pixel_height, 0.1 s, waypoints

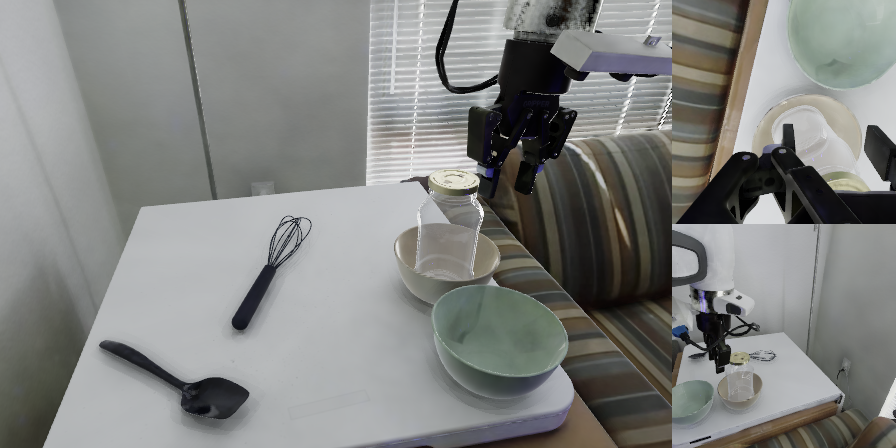R 199 245 491, -10 99 -10, -90 -13 -41, 55. Camera 447, -1 51 86, 100 2 0

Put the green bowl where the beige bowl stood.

R533228164500480507485
